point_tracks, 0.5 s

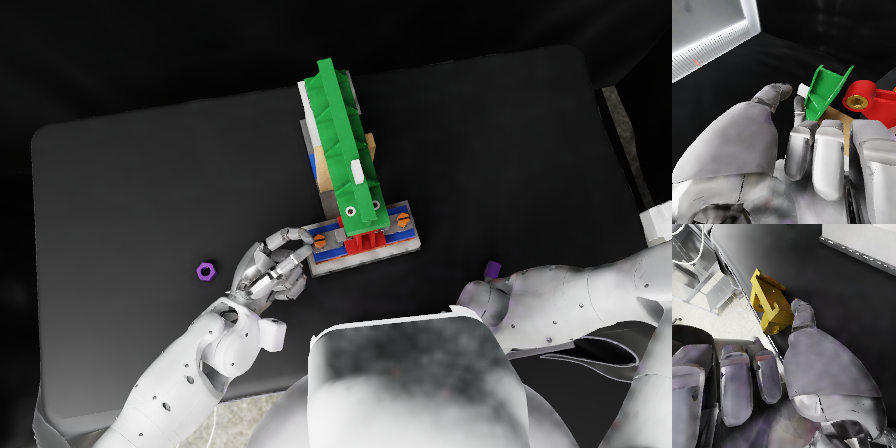R 97 242 1017, -95 2 32, -6 -99 -9, 81, tips -56 -51 198, -53 -147 198, -23 -78 94, -2 -80 88, 17 -86 79. L -42 30 867, 83 -37 -40, 15 -56 82, 10, tips -47 86 187, -47 106 188, -27 82 91, -7 83 86, 12 89 76. Camera 1101, 0 -23 -97
0: (455.8, 360.0, 0.979)
1: (390.4, 383.2, 1.022)
2: (387.7, 329.5, 1.012)
3: (-0.056, -0.051, 0.198)
4: (-0.053, -0.147, 0.198)
5: (-0.023, -0.078, 0.094)
6: (-0.002, -0.080, 0.088)
7: (0.017, -0.086, 0.079)
10: (249.4, 269.7, 0.915)
11: (310.7, 237.7, 0.879)
12: (307.1, 249.1, 0.854)
13: (-0.047, 0.086, 0.187)
14: (-0.047, 0.106, 0.188)
15: (-0.027, 0.082, 0.091)
16: (-0.007, 0.083, 0.086)
17: (0.012, 0.089, 0.076)

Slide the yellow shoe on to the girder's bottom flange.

0: (447.4, 358.3, 0.991)
1: (383.2, 382.0, 1.035)
2: (380.4, 327.6, 1.025)
5: (-0.022, -0.078, 0.094)
10: (249.3, 269.7, 0.915)
11: (310.7, 237.5, 0.879)
12: (307.0, 249.3, 0.854)
13: (-0.047, 0.086, 0.186)
